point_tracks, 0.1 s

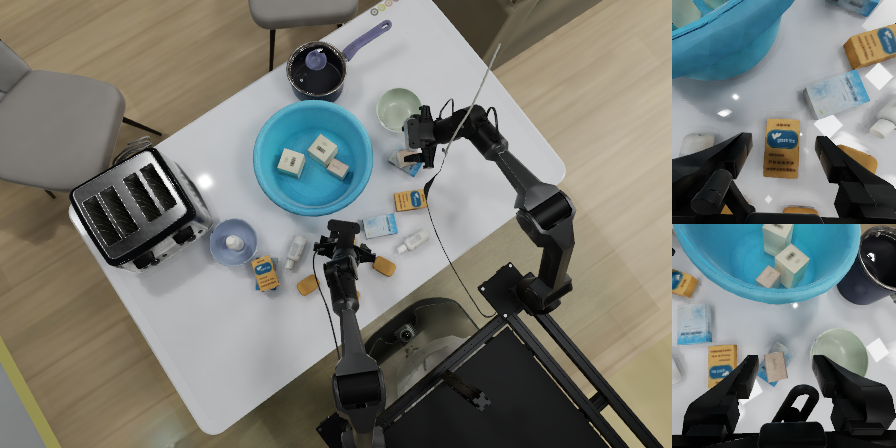R 189 -210 1175, -48 9 87, -6 -100 7, 64. L 27 55 1206, 8 -23 97, 98 19 -3, 74. Camera 1258, 0 -16 -99
0: (440.0, 131.1, 1.070)
1: (409.9, 159.5, 1.172)
2: (407.5, 127.8, 1.178)
10: (343.2, 258.5, 1.090)
11: (363.3, 248.0, 1.205)
12: (329.0, 241.2, 1.208)

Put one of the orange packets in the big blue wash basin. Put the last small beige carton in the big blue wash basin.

0: (445.5, 131.3, 1.089)
1: (415.9, 163.7, 1.183)
2: (410.4, 133.3, 1.196)
10: (343.3, 258.5, 1.090)
11: (363.3, 248.1, 1.205)
12: (329.0, 241.2, 1.208)
